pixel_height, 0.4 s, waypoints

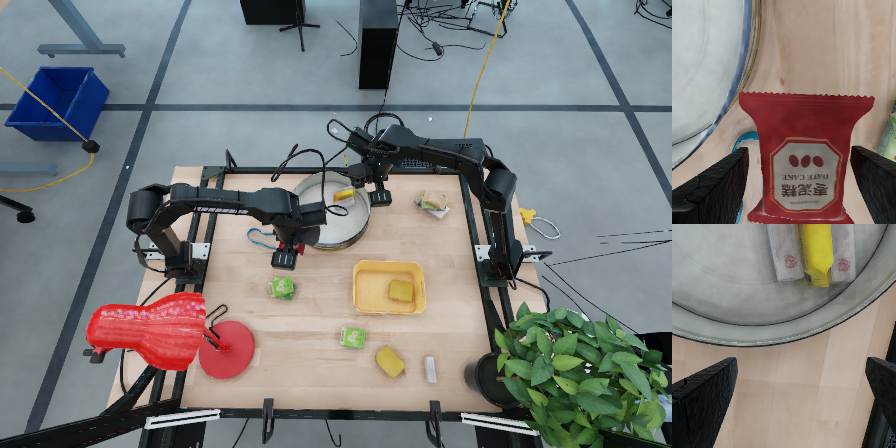R 102 802 490, -11 99 9, -13 -11 99, 72. L -136 812 301, 0 100 0, -12 0 -99, 55. Camera 910, -1 91 41, 100 1 0

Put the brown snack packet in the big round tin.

R414187124490553491495 L305212088500501499498
